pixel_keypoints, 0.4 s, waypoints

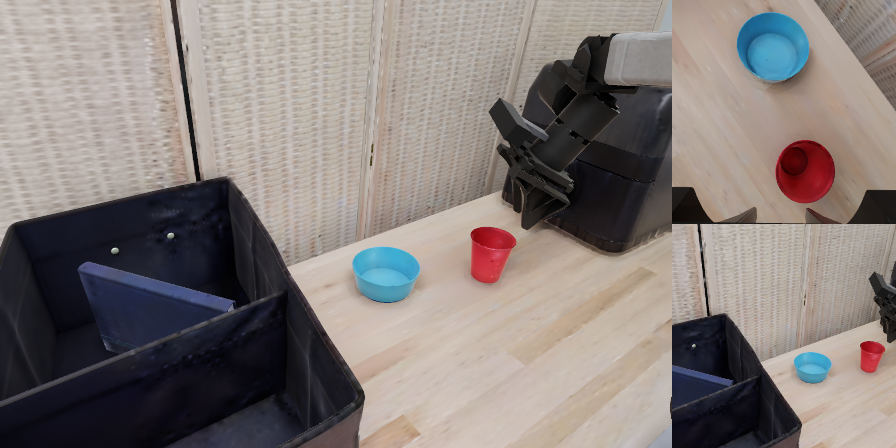R 301 -15 714, -48 69 55, 4 -60 80, 42. Camera 491, 2 -86 -50

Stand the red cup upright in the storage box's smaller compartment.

R741418533692519527681489522
